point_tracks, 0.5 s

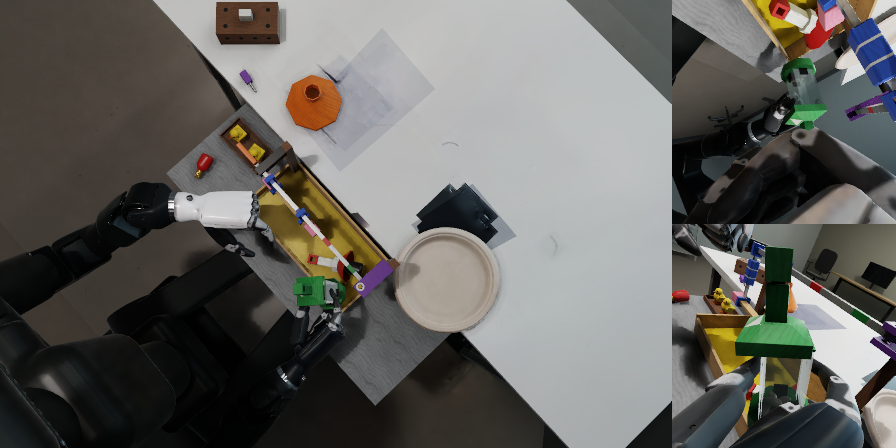R -32 134 1002, -4 -97 22, 92 -12 -37, 40, tips -14 80 179, -17 138 189, -23 87 125, -40 84 125, -57 84 116. L -138 47 959, 53 77 36, 83 -40 -38, 38, tips 21 92 170, 22 153 175, 26 104 118, 46 107 114, 62 108 107. Camera 1102, 0 -10 -100
0: (321.5, 356.8, 0.975)
1: (305.6, 294.1, 1.013)
2: (333.7, 291.9, 0.991)
3: (-0.014, 0.080, 0.179)
4: (-0.017, 0.138, 0.189)
5: (-0.023, 0.087, 0.125)
6: (-0.040, 0.084, 0.125)
7: (-0.057, 0.084, 0.116)
10: (222.2, 198.5, 0.916)
11: (273.9, 243.3, 0.948)
12: (249.6, 255.1, 0.970)
13: (0.021, 0.092, 0.170)
14: (0.022, 0.153, 0.175)
15: (0.026, 0.104, 0.118)
16: (0.046, 0.107, 0.114)
17: (0.062, 0.108, 0.107)

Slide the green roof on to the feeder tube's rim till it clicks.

0: (337.6, 391.3, 0.997)
1: (355.1, 330.3, 1.016)
2: (364.5, 334.1, 1.011)
10: (215.1, 187.0, 0.908)
11: (268.8, 231.9, 0.939)
12: (241.9, 245.4, 0.963)
13: (0.021, 0.093, 0.170)
